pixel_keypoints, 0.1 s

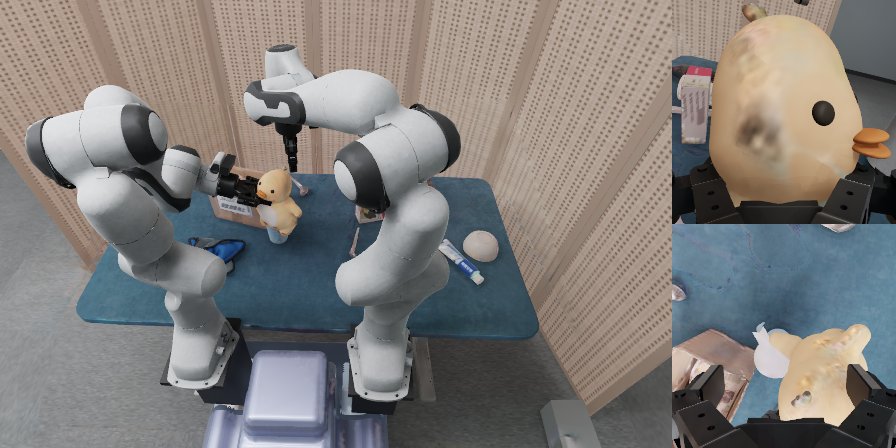R -130 -188 1173, 0 69 72, 16 72 -68, 85. L -196 -84 1207, 96 25 16, 0 54 -84, 60. Camera 1066, 0 -69 -72

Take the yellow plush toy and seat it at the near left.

R449364516452401512453430518 L374450481413471497415461471
